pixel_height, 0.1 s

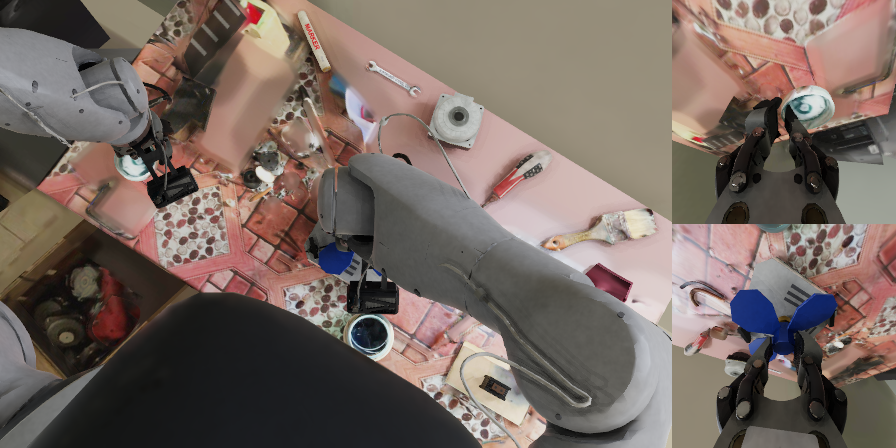R 37 960 134, 1 100 -2, -100 1 1, 30. L -296 1028 279, 0 100 1, -89 0 -45, 4. Camera 1078, 0 99 15, 100 0 0

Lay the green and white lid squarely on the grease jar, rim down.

R361233115500499500470 L152150050500500500496
